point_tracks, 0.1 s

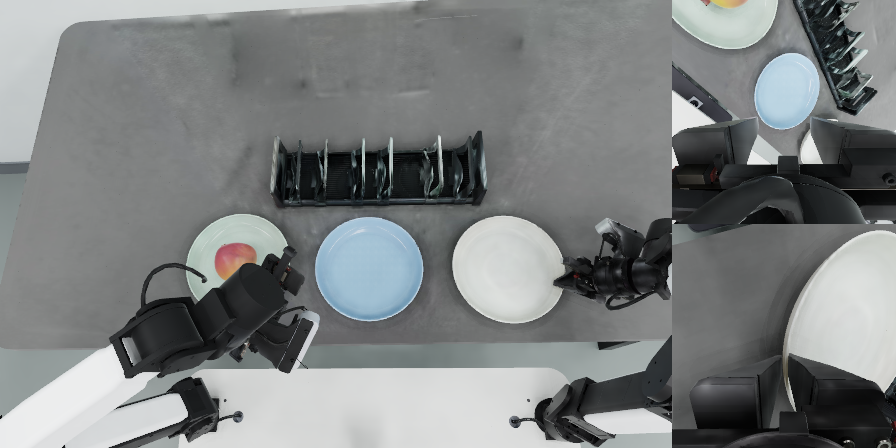R 397 105 890, -46 18 87, -84 -41 -35, 5. L -68 98 714, 38 -10 92, 46 -84 -28, 53. Camera 916, -7 -36 -93
0: (625.5, 277.8, 0.785)
1: (565.3, 286.0, 0.894)
2: (555.7, 280.8, 0.885)
10: (241.8, 315.1, 0.603)
11: (299.6, 272.0, 0.704)
12: (277.4, 313.2, 0.724)

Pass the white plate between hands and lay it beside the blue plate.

0: (625.6, 277.9, 0.785)
1: (564.4, 285.5, 0.893)
2: (556.7, 281.3, 0.886)
10: (241.1, 314.9, 0.604)
11: (299.0, 271.9, 0.704)
12: (276.5, 313.2, 0.725)
